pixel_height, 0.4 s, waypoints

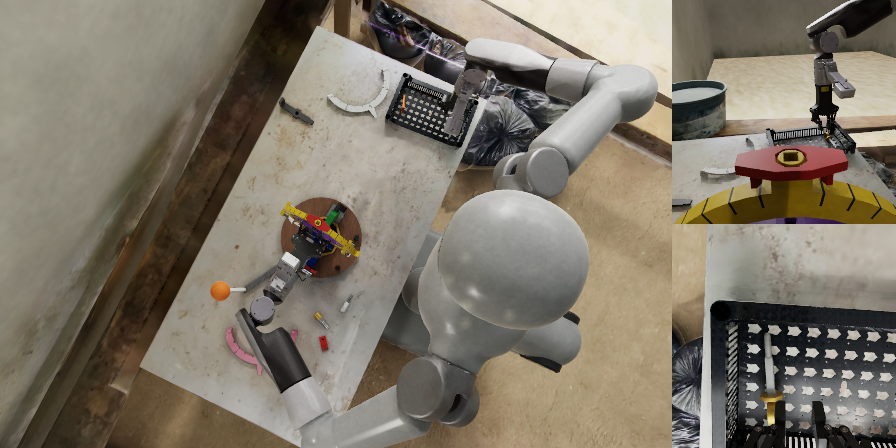R 350 1359 528, -5 99 -14, -95 0 32, 20. L -49 1193 146, 51 27 82, 85 0 -53, 14. Camera 1434, 0 99 13, 100 0 0

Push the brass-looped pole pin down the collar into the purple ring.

R460107064515494495498 L318229241500500500486
